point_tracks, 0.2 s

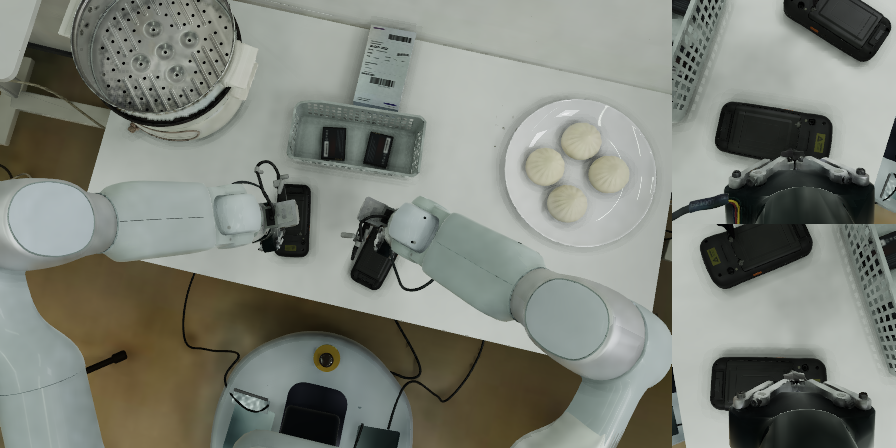R 90 22 1208, -15 4 99, 46 -88 11, 0. L -110 15 1209, 19 10 98, 14 98 -12, 0. Camera 1233, -1 -13 -99
0: (395.3, 233.6, 1.089)
1: (378.1, 239.3, 1.207)
2: (382.5, 230.6, 1.209)
10: (263.6, 226.1, 1.092)
11: (282.7, 236.4, 1.207)
12: (281.4, 226.7, 1.210)

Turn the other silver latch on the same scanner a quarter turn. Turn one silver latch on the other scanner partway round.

0: (394.8, 233.0, 1.093)
1: (378.3, 241.2, 1.210)
2: (381.2, 231.9, 1.212)
10: (263.1, 227.8, 1.094)
11: (281.7, 238.3, 1.210)
12: (280.5, 228.7, 1.212)
